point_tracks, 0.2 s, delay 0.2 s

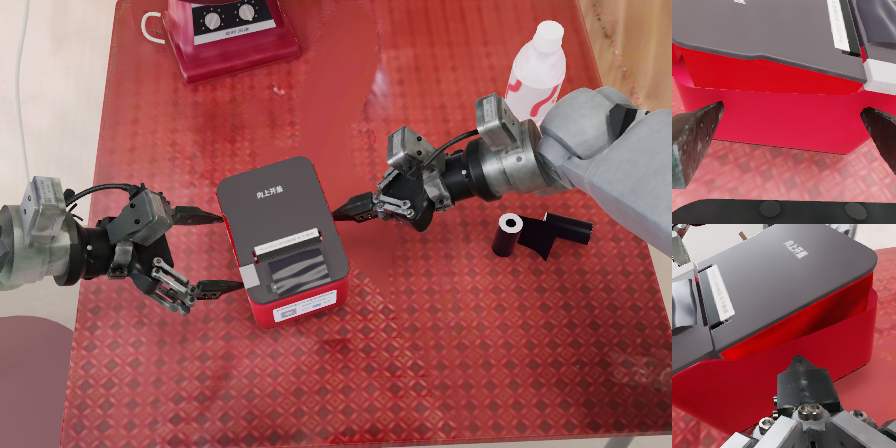R -2 -8 962, -86 27 43, 0 -85 53, 0. L -118 31 940, 82 2 58, 33 79 -51, 88. Camera 914, 0 -53 -85
0: (429.0, 187.0, 0.911)
1: (334.1, 224.3, 0.957)
2: (334.1, 209.6, 0.968)
10: (128.7, 251.5, 0.871)
11: (244.5, 292.2, 0.913)
12: (218.4, 214.0, 0.968)

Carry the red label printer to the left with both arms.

0: (363.4, 188.9, 0.903)
1: (269.3, 227.4, 0.945)
2: (269.6, 212.6, 0.956)
10: (85.5, 244.2, 0.864)
11: (204.9, 285.1, 0.903)
12: (182.2, 206.0, 0.957)
